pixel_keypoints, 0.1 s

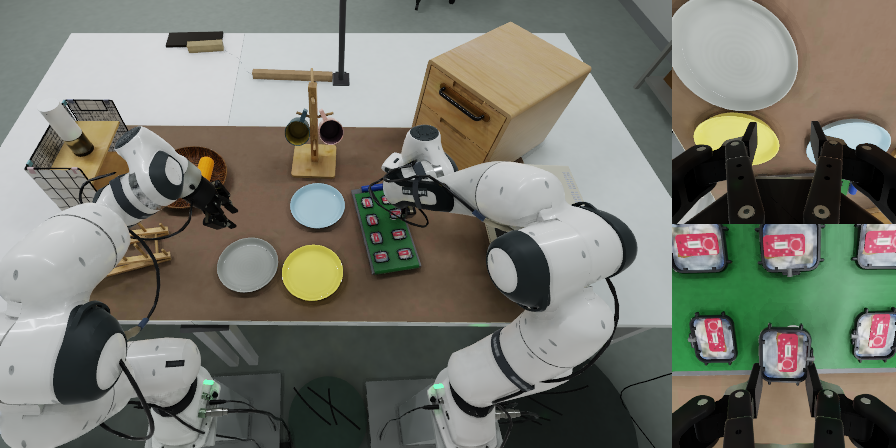R 213 -39 1181, 0 55 84, -14 -83 54, 37. L -290 -17 1033, 42 48 77, -3 -84 54, 49. Camera 1037, 2 -53 -85

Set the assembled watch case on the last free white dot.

R570450514564487522562480505 L365453496395475495392501500
